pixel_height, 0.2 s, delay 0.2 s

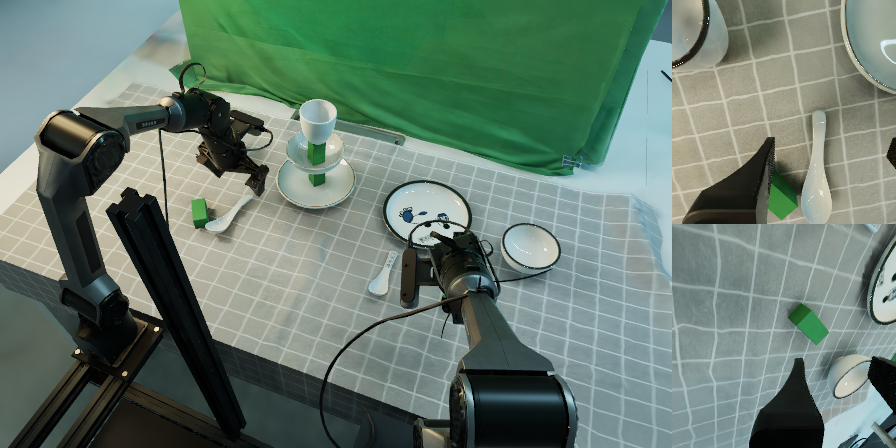R 213 756 474, 25 89 38, 6 -41 91, 57. L -200 799 757, 10 98 16, 85 -1 -52, 99. Camera 875, 0 78 62, 100 0 0

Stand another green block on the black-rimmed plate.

R454286093472451473501 L238183072497500501501
